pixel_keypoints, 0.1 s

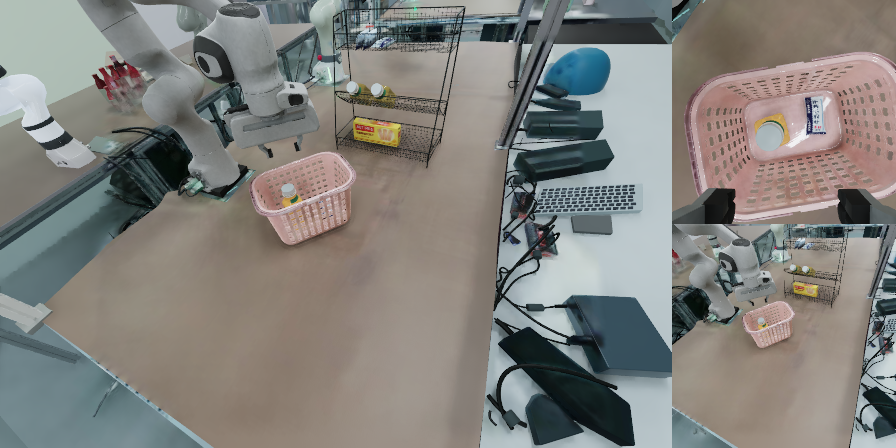R -132 -187 673, 13 65 75, 96 -26 6, 59. Camera 655, -12 -65 -75

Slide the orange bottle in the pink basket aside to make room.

R439328495437406487469389504
